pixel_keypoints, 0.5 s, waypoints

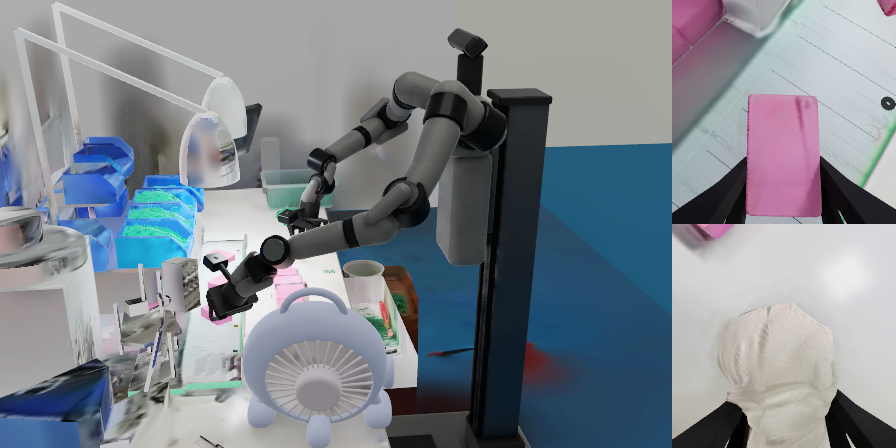R -92 67 2174, -16 98 14, -79 -21 57, 45. L -262 203 1763, -43 55 72, 75 -23 63, 41. Camera 815, 0 -94 -34

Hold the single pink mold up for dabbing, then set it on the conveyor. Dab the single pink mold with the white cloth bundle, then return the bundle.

R474473500481542495454530505 L403596499400627503370643495
